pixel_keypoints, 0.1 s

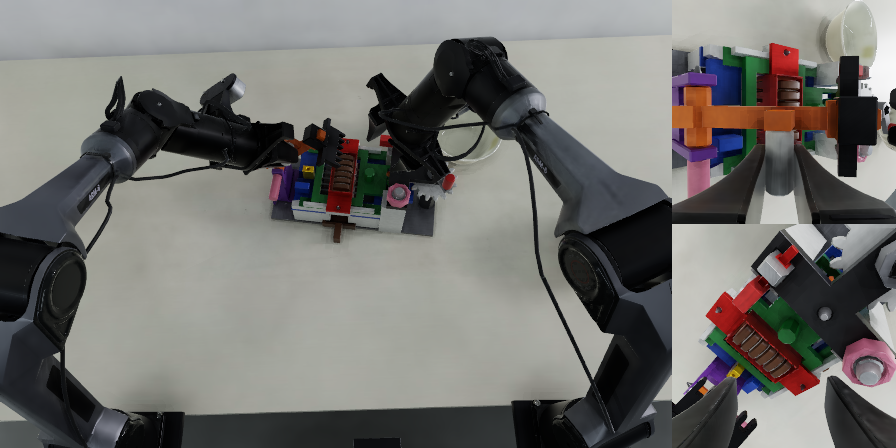R 76 -109 759, -32 28 91, 55 83 -6, 51. L -75 -102 774, 67 8 74, 74 -18 -65, 15. Camera 830, -2 -40 -92

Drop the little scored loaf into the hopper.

R607342468555380474589414484 L383374500455396506445401494
